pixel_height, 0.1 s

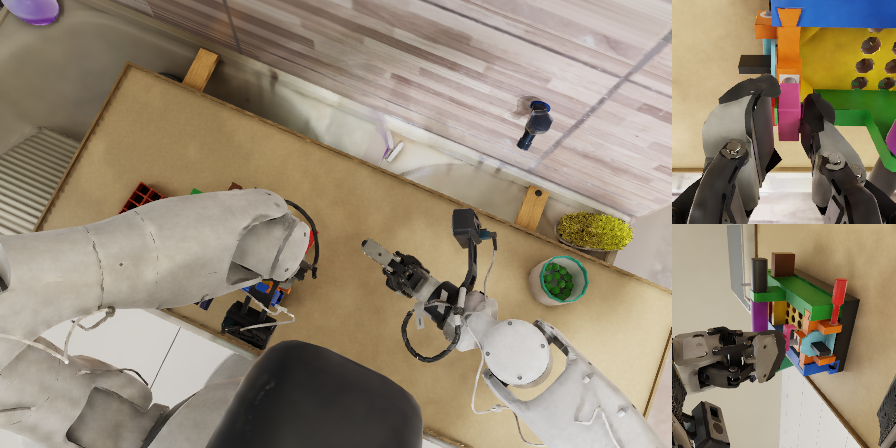R 61 883 143, -69 39 61, 40 91 -12, 120. L -87 927 133, 0 100 0, -90 0 43, 12. Camera 1060, 0 98 21, 100 0 0

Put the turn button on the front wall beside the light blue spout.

R378254177500500500501 L280265130499501500497
